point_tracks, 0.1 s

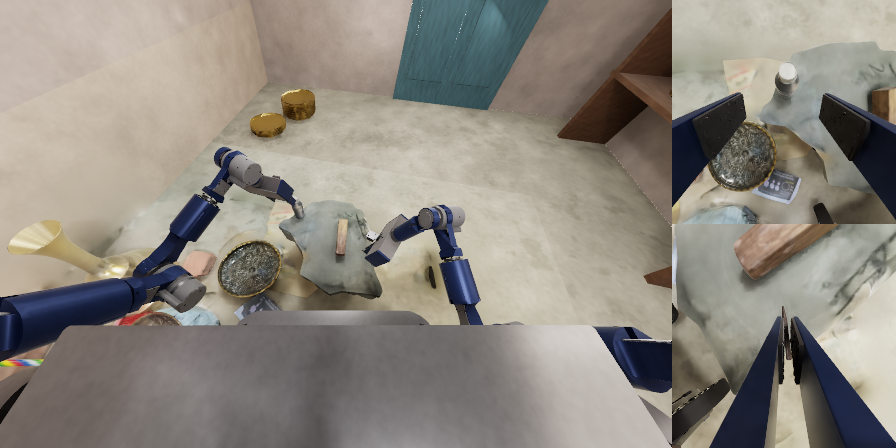R 115 95 767, -32 35 88, 56 -68 48, 5. L -193 -88 798, 20 21 96, 94 24 -25, 72. Base. Camera 973, 1 -59 -81
0: (386.6, 241.4, 0.662)
1: (367.1, 253.8, 0.761)
2: (370.6, 248.5, 0.773)
10: (266.5, 187.8, 0.683)
11: (294.4, 202.6, 0.786)
12: (272.3, 197.2, 0.809)
base: (0.000, 0.000, 0.000)

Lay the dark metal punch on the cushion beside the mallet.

0: (383.6, 239.7, 0.659)
1: (364.8, 251.3, 0.760)
2: (367.8, 247.2, 0.770)
10: (266.5, 187.9, 0.683)
11: (294.3, 202.5, 0.786)
12: (272.4, 197.2, 0.809)
